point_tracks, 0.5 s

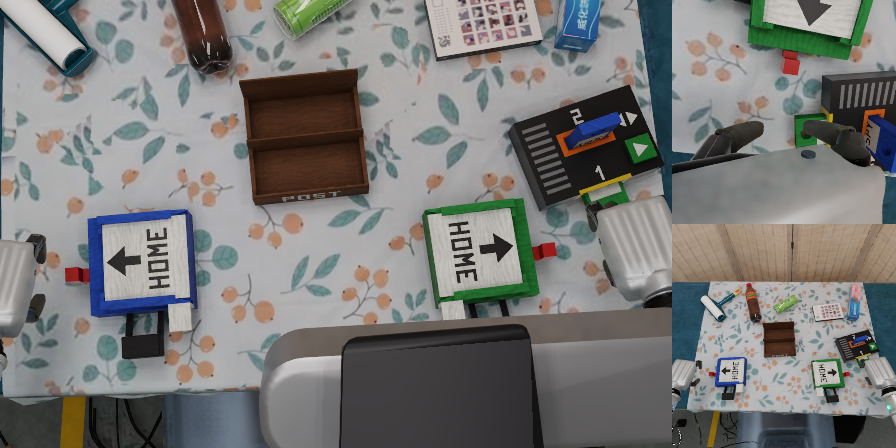R 320 25 989, -9 8 99, -29 -96 5, 35, tips -9 74 128, -8 132 135, -14 92 79, -32 91 75, -51 96 71. L -354 65 982, 9 4 100, 3 -100 4, 36, tips -3 68 135, -2 126 143, 8 87 85, 26 89 81, 44 95 78. Camera 1102, 0 -19 -98
0: (648.9, 238.5, 0.870)
1: (609.5, 266.8, 0.988)
2: (595.4, 222.6, 0.990)
3: (-0.009, 0.074, 0.128)
4: (-0.008, 0.132, 0.135)
5: (-0.014, 0.092, 0.079)
6: (-0.032, 0.091, 0.075)
7: (-0.051, 0.096, 0.071)
10: (-11.9, 281.2, 0.863)
11: (40.3, 254.9, 0.983)
12: (38.4, 301.7, 0.981)
13: (-0.003, 0.068, 0.135)
14: (-0.002, 0.126, 0.143)
15: (0.008, 0.087, 0.085)
16: (0.026, 0.089, 0.081)
17: (0.044, 0.095, 0.078)

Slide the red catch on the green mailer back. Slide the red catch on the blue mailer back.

0: (614.4, 229.8, 0.892)
1: (585.0, 264.5, 1.007)
2: (570.1, 222.7, 1.014)
10: (19.9, 268.0, 0.885)
11: (63.5, 254.0, 1.008)
12: (59.3, 298.3, 1.000)
